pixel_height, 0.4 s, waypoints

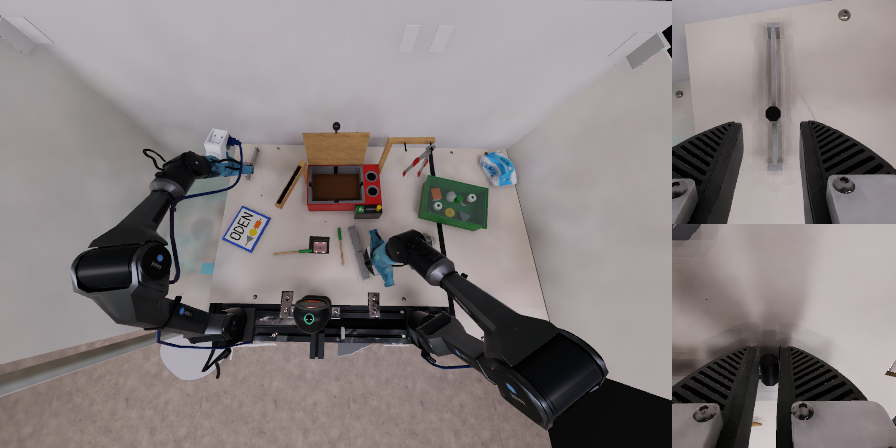R 119 667 63, -16 99 -4, 25 0 -97, 12. L -319 618 391, 11 82 57, 98 1 -19, 35. Camera 691, 1 96 28, 100 -1 0

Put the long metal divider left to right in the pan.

R369263013500501500488 L242165073500500500499
